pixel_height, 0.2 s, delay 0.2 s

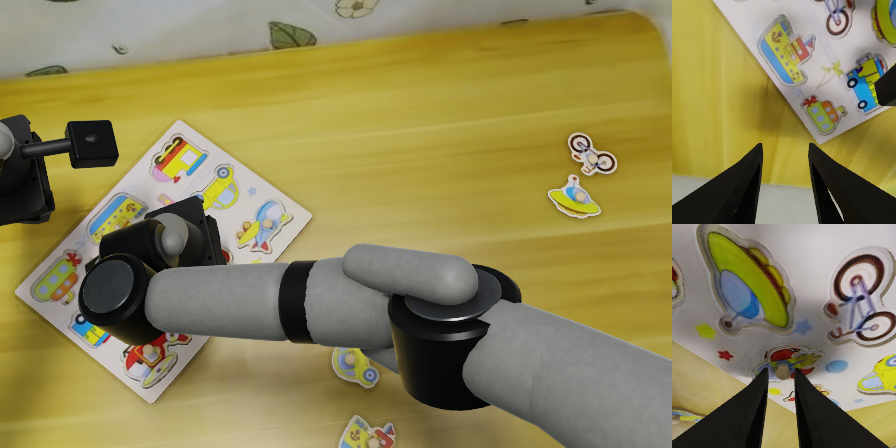R -138 846 232, 25 97 7, -27 0 96, 20. L -317 759 278, -1 100 0, 29 0 -96, 35. Camera 869, 0 95 32, 100 0 0

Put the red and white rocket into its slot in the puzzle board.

R213261042500500500518 L036201110500500500501
